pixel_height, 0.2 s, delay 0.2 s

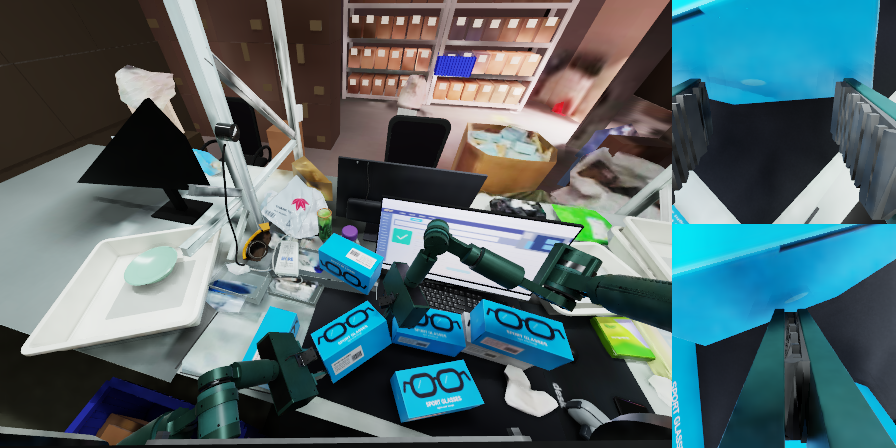R 147 680 290, -27 95 -18, -11 15 98, 0. L -55 691 175, 49 82 28, 50 0 -87, 51. Base. Camera 810, 0 70 72, 100 0 0

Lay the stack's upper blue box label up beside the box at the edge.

R384319124499497504500 L316363125492497498499 B500500500
